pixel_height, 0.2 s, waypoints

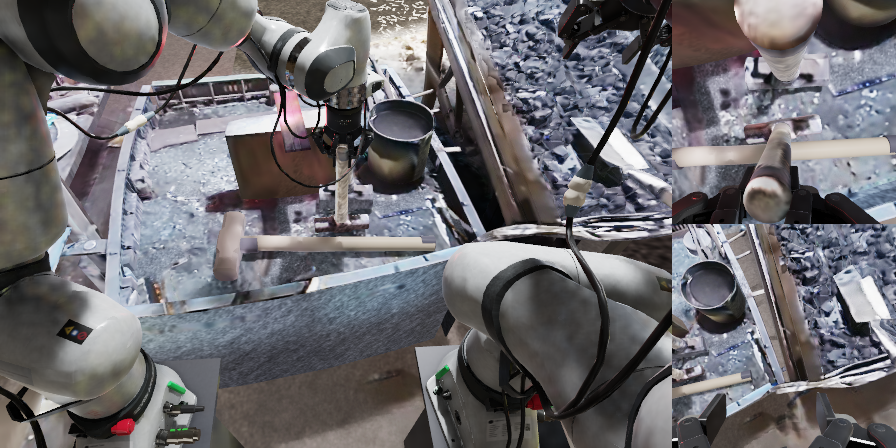R 378 294 555, 9 91 41, 98 0 -21, 77. L 14 633 704, -1 100 2, 100 1 -5, 32. Camera 904, 0 78 63, 100 0 0

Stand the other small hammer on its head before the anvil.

R595056610500500500499 L369145303501498499468
